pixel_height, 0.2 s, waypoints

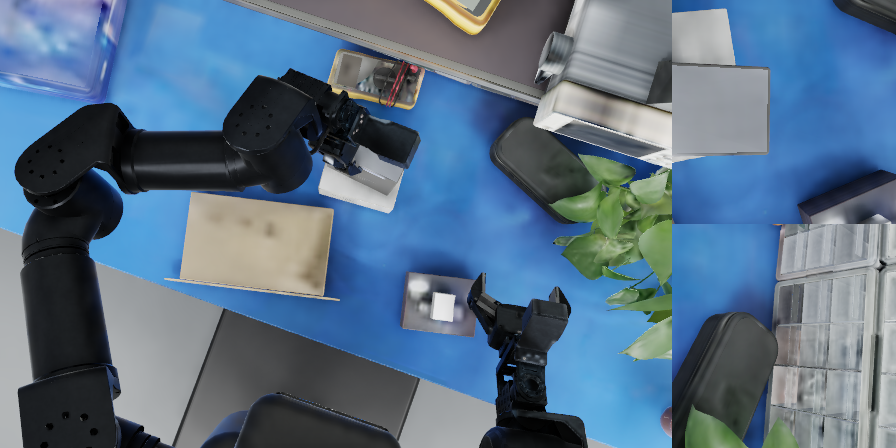R 284 1033 -21, 16 61 78, 98 -1 -19, 107. L 37 1013 172, 30 94 -15, -44 0 -90, 40. Camera 1279, 0 100 6, 100 0 0

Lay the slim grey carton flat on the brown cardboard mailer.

L359151281500499500487
